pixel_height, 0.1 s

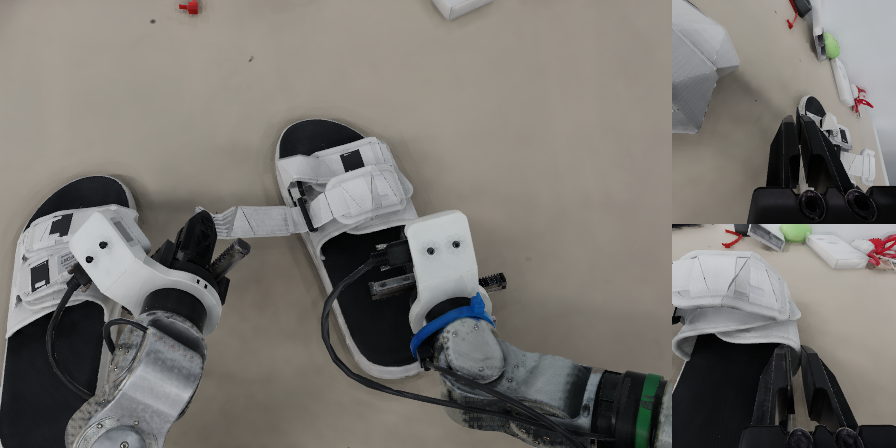R 72 627 304, -19 38 91, 97 -7 24, 9. L -115 587 297, 6 42 90, 66 -70 28, 2. Camera 661, 0 89 45, 100 0 0

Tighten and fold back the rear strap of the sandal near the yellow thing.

R416236032499501500491 L201221074500500500498
